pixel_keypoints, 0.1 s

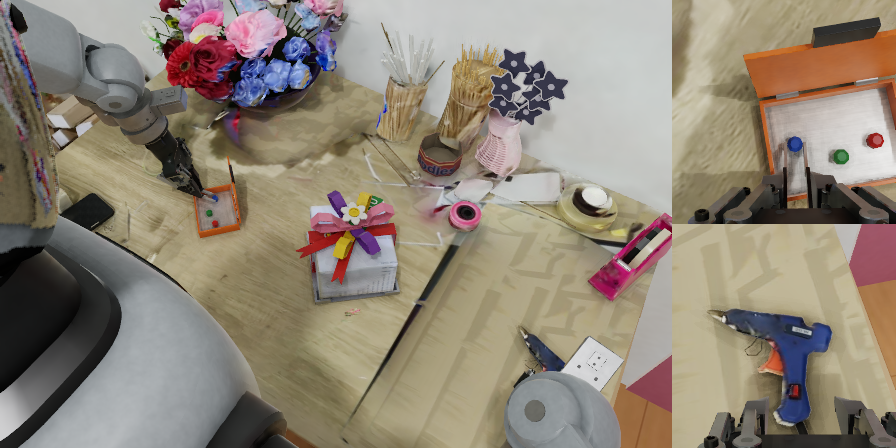R 305 249 740, 35 23 91, 72 56 -42, 46. L -278 -69 1052, 27 55 79, 10 80 -59, 19. Camera 848, 0 -59 -81

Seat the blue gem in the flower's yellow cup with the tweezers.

R714770500690734501734785499 L334394500364461501365442498
